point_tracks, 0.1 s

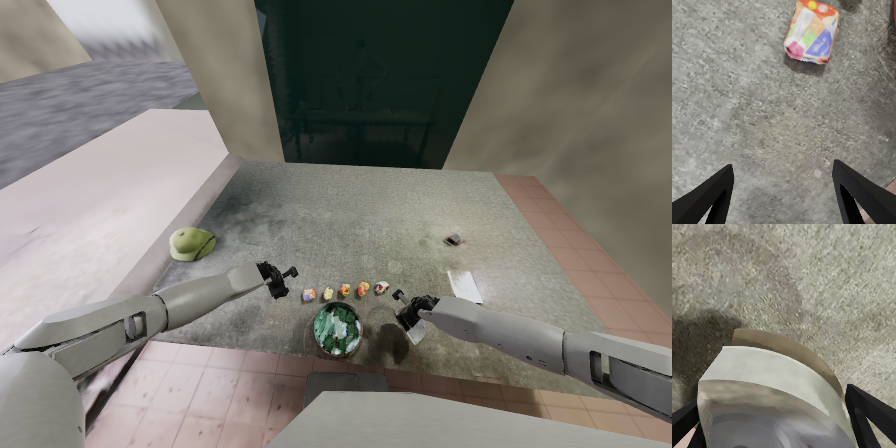R 318 416 855, -7 55 83, 79 -48 39, 86. L -256 308 894, 13 58 80, 51 66 -56, 66. Base. Camera 1047, 0 -63 -77
0: (417.4, 311.2, 0.755)
1: (398.2, 323.4, 0.835)
2: (413.2, 307.7, 0.876)
10: (272.2, 280.0, 0.797)
11: (285.5, 296.6, 0.870)
12: (279.2, 281.2, 0.918)
base: (0.000, 0.000, 0.000)

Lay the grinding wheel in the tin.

0: (412.5, 310.1, 0.755)
1: (397.0, 319.0, 0.844)
2: (406.5, 309.3, 0.869)
10: (272.2, 280.0, 0.797)
11: (285.5, 296.7, 0.869)
12: (279.1, 281.1, 0.918)
